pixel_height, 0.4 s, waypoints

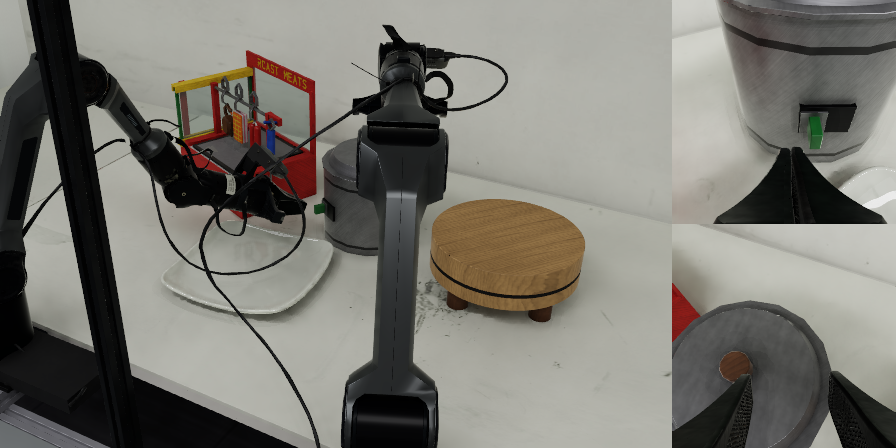R 103 491 1180, 6 71 70, 100 0 -8, 45. L -65 639 1179, 81 42 40, 44 1 -90, 0. Camera 711, 0 50 87, 100 0 0

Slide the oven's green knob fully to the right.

R399125220500500500501 L313206071500499499500
